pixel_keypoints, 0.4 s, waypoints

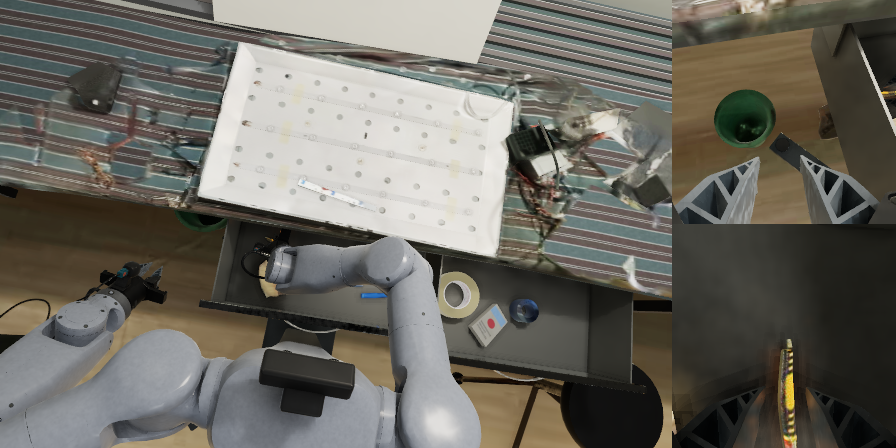R -181 56 1233, -26 -24 93, 35 -93 -14, 23. L -421 106 970, 12 -38 92, 94 33 2, 24. Camera 1015, 8 -18 -98

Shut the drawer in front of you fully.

R445548500436541501442517500 L291609500
